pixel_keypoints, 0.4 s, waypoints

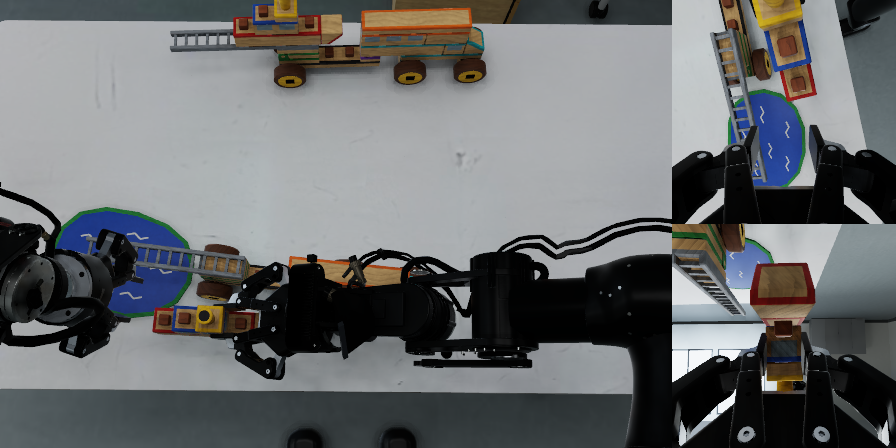R -139 121 831, -87 9 49, -5 96 -27, 32. L -252 89 810, 12 18 98, -30 95 -14, 45. Camera 1005, 0 -26 -97

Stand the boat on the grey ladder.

R462572505383563500381586510 L243598500283652500302569500
